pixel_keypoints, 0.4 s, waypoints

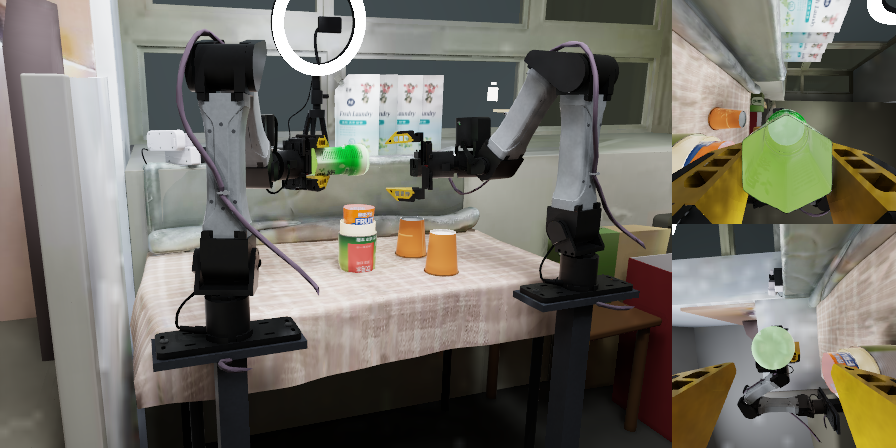R 119 -126 1202, -99 1 12, 3 99 16, 94. L -27 -130 1158, 69 -14 71, -1 -98 -19, 56. Camera 353, 0 -98 -22

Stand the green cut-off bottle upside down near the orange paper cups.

R607403501552361496552445501 L447412499491381497491431496
